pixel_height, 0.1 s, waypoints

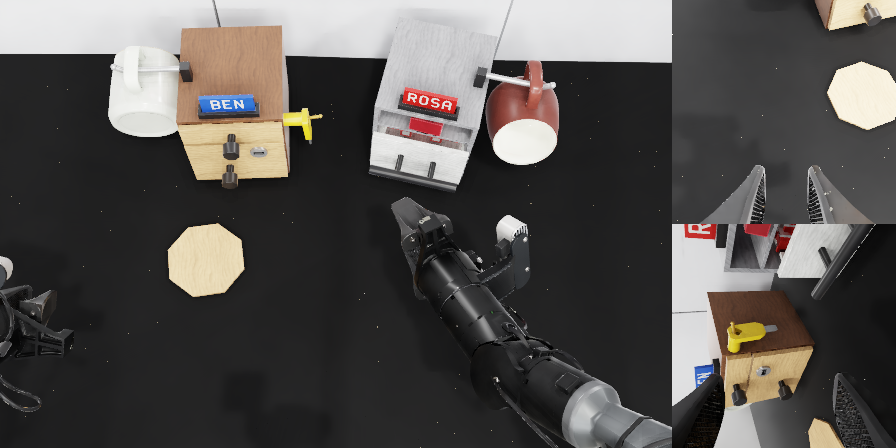R 84 738 317, -37 40 84, 23 91 -33, 56. L -310 700 221, 12 76 64, 98 1 -20, 22. Camera 884, 0 92 40, 100 0 0

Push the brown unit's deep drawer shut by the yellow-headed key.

done
